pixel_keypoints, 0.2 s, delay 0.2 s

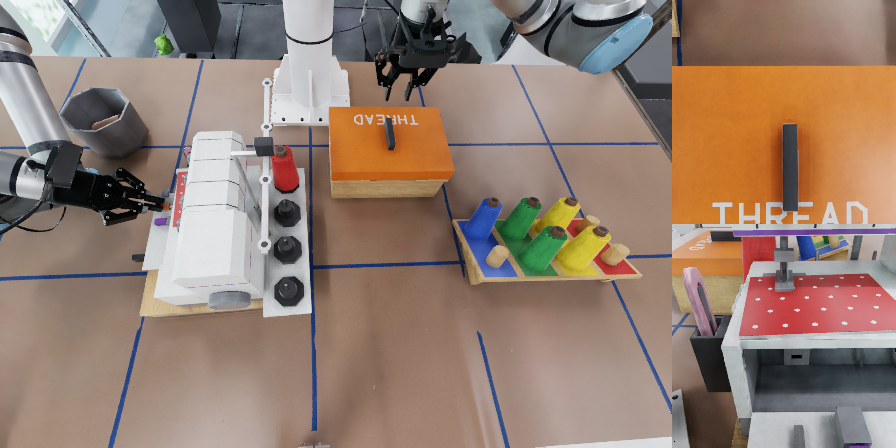R -410 -45 638, 78 19 60, 9 91 -41, 18. L 144 -303 653, -5 42 91, -100 2 -6, 45. Camera 705, 5 -42 -91

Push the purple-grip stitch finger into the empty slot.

R233457468308461469303490461 L576231500546308500575308501
